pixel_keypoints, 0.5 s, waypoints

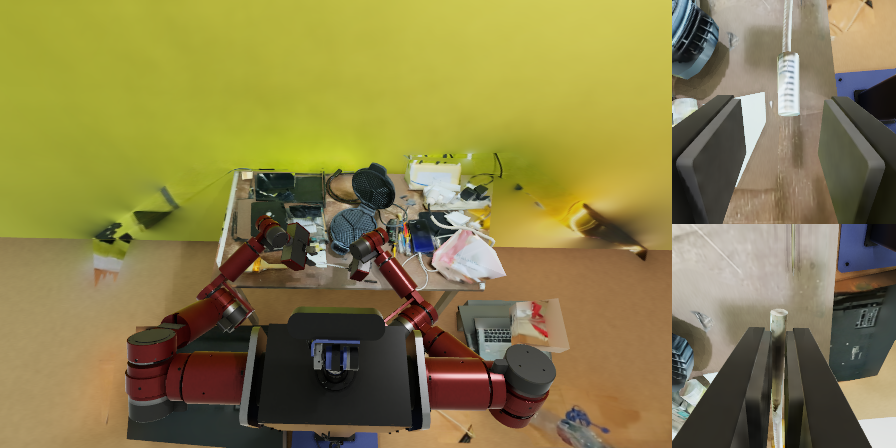R 64 168 1366, -28 47 84, -17 84 -52, 5. L -90 129 1344, 50 47 73, -10 87 -49, 32. Camera 1342, 0 -53 -85

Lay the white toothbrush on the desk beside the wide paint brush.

R527547500517563498516568502 L480536508496569502499546507
